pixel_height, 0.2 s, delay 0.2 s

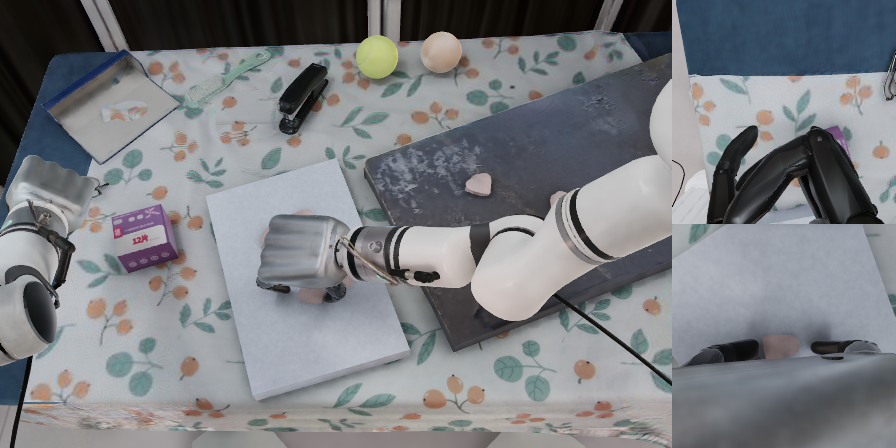R -88 701 316, -4 99 -14, -98 0 22, 45, tips -14 92 126, -24 130 141, -27 82 85, -45 82 84, -55 84 62. L -387 635 366, -12 99 -13, 6 13 99, 51, tips 31 87 124, 48 130 135, 39 81 78, 58 80 75, 65 81 53. Camera 740, -6 86 51, 100 7 0

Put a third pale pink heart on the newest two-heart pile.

R309294032500500500499t500500500i500500500m500500500r500500500l500500500 L058240105500500500505t500501499i500499500
